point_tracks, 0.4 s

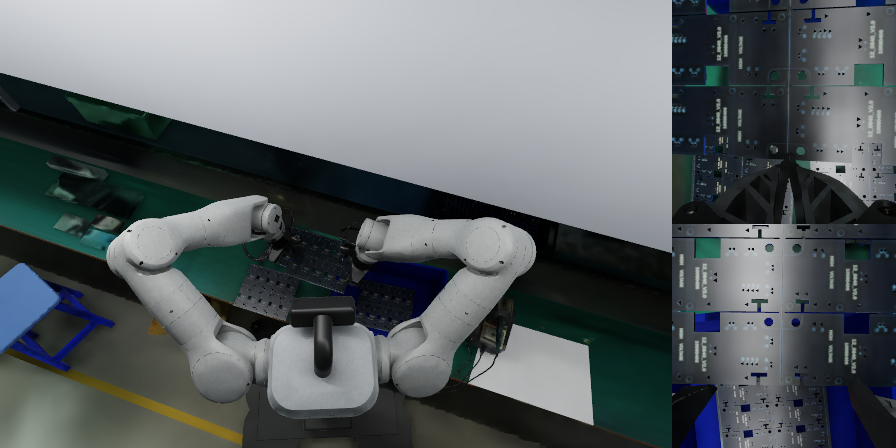R 55 145 1166, -20 42 88, 32 -82 47, 82. L -142 84 1198, 23 41 88, -29 89 -34, 5. Camera 1321, 1 -48 -88
0: (363.6, 256.7, 1.060)
1: (348.4, 284.4, 1.142)
2: (358.1, 255.8, 1.190)
10: (278.8, 235.8, 1.092)
11: (291.1, 253.4, 1.194)
12: (293.6, 246.4, 1.202)

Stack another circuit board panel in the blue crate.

0: (370.0, 259.5, 1.058)
1: (353.2, 286.3, 1.141)
2: (363.0, 257.7, 1.188)
10: (289.7, 239.2, 1.092)
11: (301.7, 256.6, 1.193)
12: (304.3, 250.1, 1.200)
